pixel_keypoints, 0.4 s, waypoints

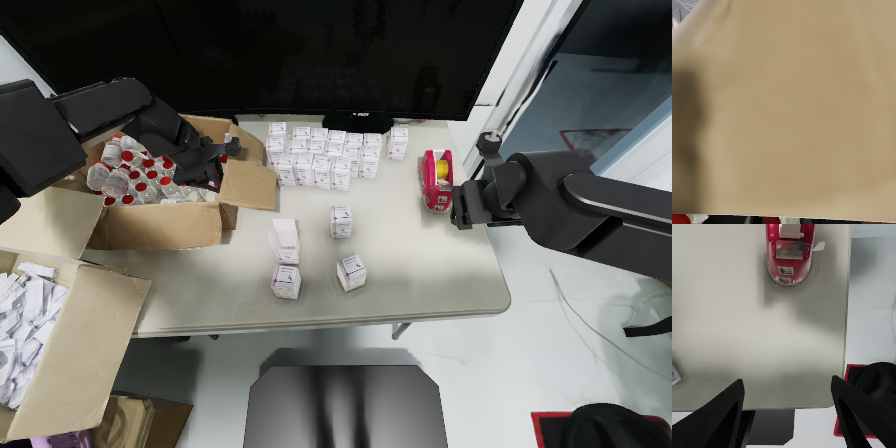R 238 -13 516, -1 26 97, 100 -7 3, 65. L -254 -85 652, 29 47 83, 7 86 -51, 21. Base. Camera 591, 0 -49 -87

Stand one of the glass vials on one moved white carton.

R677452500610492500662487501 L310292245366388290368368290 B500500500
